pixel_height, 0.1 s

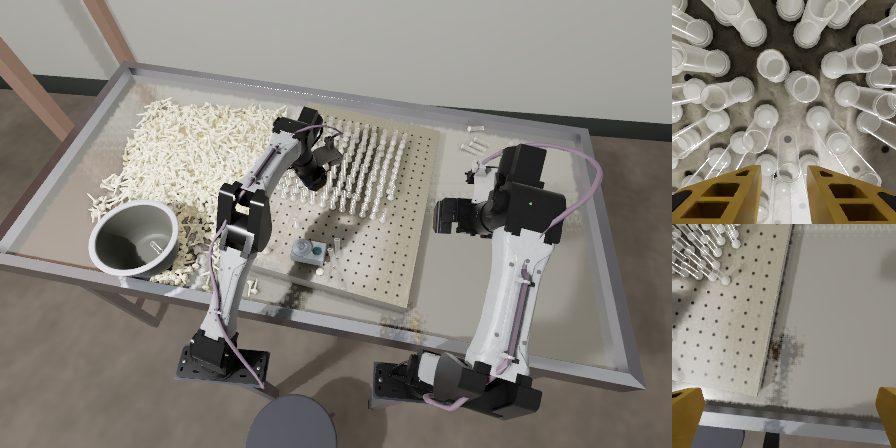R 278 607 353, 4 89 44, 100 -1 -8, 94. L -43 836 615, 20 97 15, 58 0 -82, 23. Camera 958, 2 87 49, 100 -2 0

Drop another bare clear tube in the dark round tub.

R469221351500500500500 L315183115499501501499
